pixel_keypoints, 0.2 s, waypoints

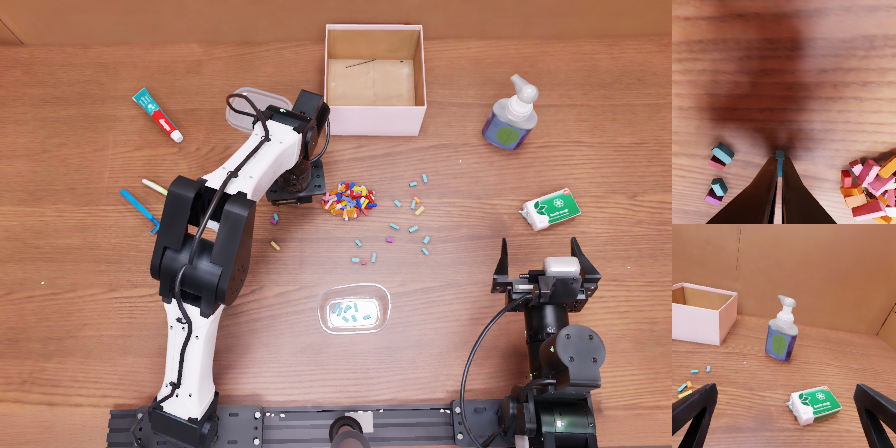R 298 36 763, 7 -90 43, 98 -3 -22, 91. L -71 -45 966, -1 37 93, 99 -12 5, 4. Camera 909, 0 -34 -94

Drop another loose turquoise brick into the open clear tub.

R710656500662537500742535500 L453410446465451455456453456
